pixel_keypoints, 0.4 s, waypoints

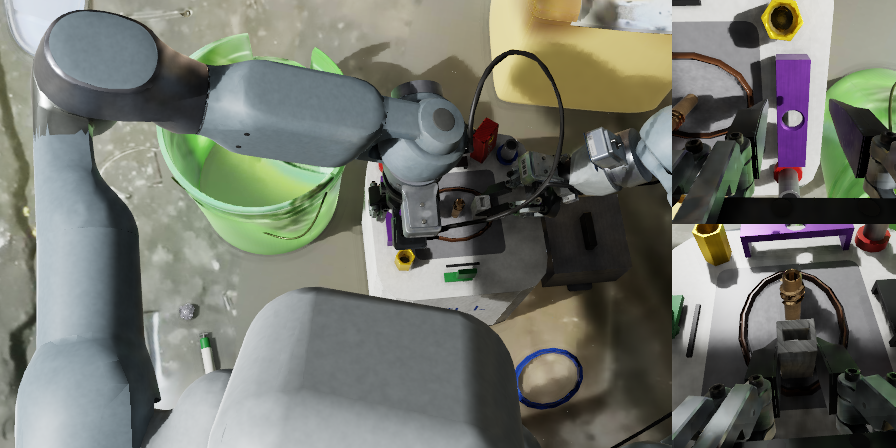R 216 -27 1254, -76 27 59, -8 -94 32, 22. L 87 -9 1204, -2 29 96, -100 8 -5, 40. Camera 1450, 0 -32 -95

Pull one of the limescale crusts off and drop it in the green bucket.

R717439503645484505643465500 L547440496531496496575478492
